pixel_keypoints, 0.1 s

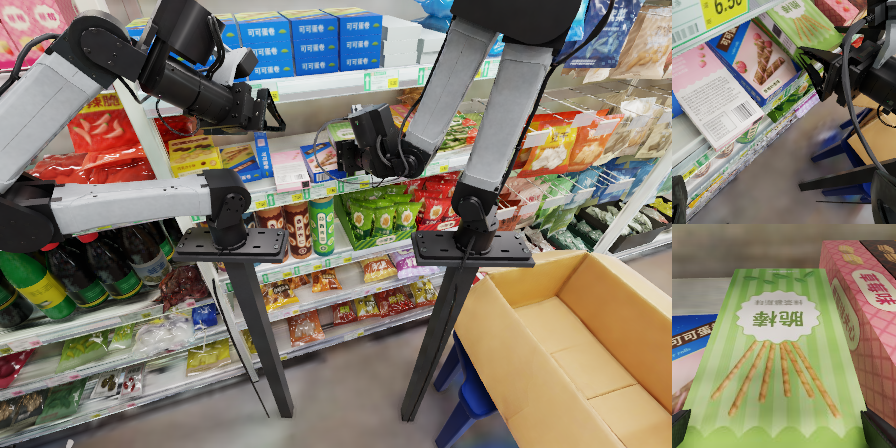R 47 -181 740, -22 -36 91, 97 -18 16, 75. L -137 -175 551, 49 9 87, 86 9 -50, 89. Camera 419, -2 -76 -65

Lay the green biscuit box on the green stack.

R535404512501395510536388510 L366310500447351503404357498
